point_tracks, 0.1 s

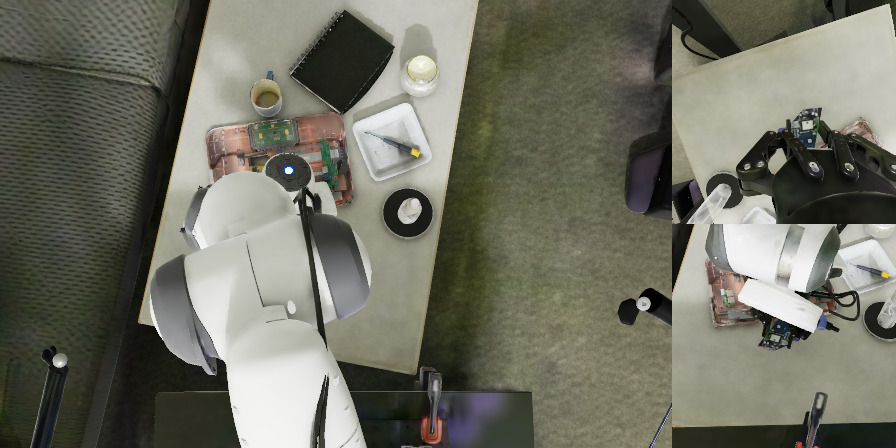R -108 46 1409, -11 37 92, -88 -47 8, 51. Camera 1470, 0 -15 -99
0: (282.0, 225.1, 1.298)
1: (295.8, 257.2, 1.406)
2: (263.1, 239.5, 1.412)

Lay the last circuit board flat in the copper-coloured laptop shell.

0: (282.4, 193.3, 1.306)
1: (290.7, 222.2, 1.416)
2: (274.6, 218.2, 1.417)
